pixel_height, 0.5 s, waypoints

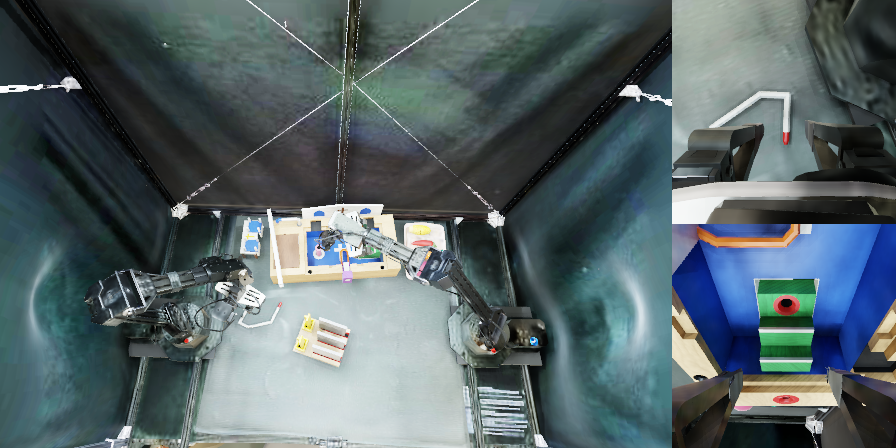R 143 1146 473, 51 86 4, -7 0 100, 64. L -266 1191 259, -13 93 -34, -93 1 38, 38. Camera 1249, 2 90 43, 100 -3 0

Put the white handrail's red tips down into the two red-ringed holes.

R369243102500500500501 L241310054498501502500
